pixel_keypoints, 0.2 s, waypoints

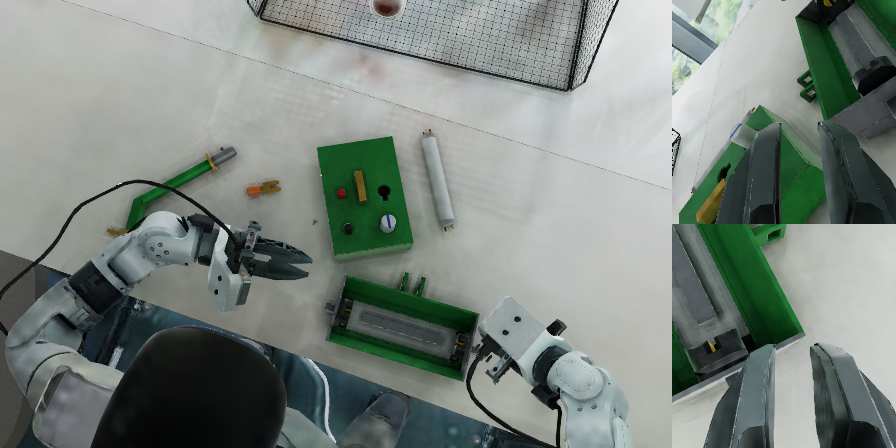R 196 130 811, -41 -27 87, 68 -73 10, 17. L -44 54 807, 96 22 17, -27 82 50, 16. Camera 889, -1 -28 -96

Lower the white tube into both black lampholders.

R695669509631595504653577502 L372509478466544479471522470
